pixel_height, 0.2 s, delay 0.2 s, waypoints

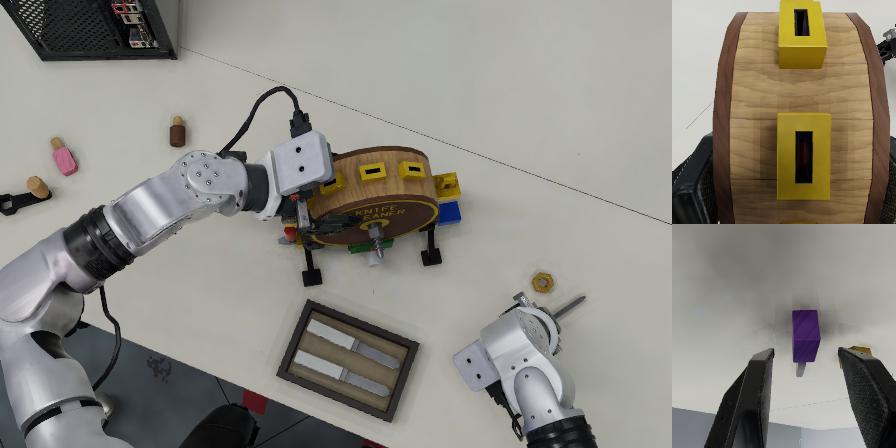R 249 914 161, 40 88 25, -52 -1 86, 35. L 13 777 285, 85 51 14, 17 -1 -99, 62. Camera 942, 0 95 30, 100 0 0

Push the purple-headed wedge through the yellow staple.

R542326015499499499501 L348193165500499499460
